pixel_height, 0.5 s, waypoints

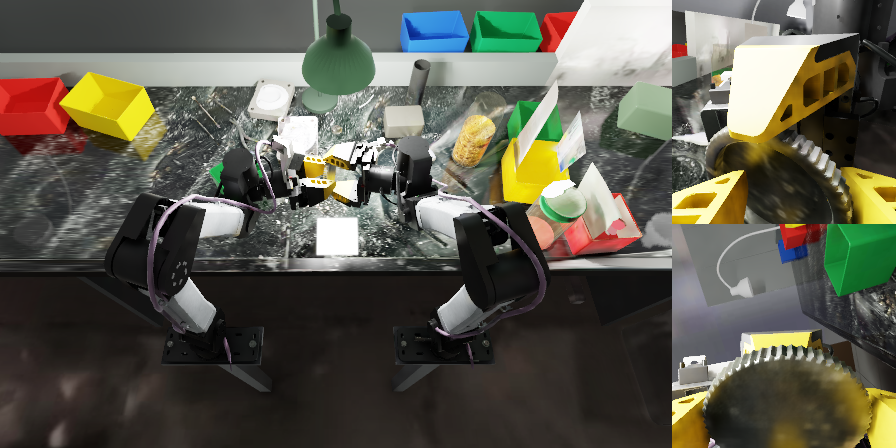R -12 688 495, -97 10 23, 5 98 -21, 75. L -16 684 483, 98 -1 19, 18 -20 -96, 46. Camera 890, 0 88 48, 100 0 0

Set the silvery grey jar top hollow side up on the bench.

R330174204500497501520 L327175206499498500454
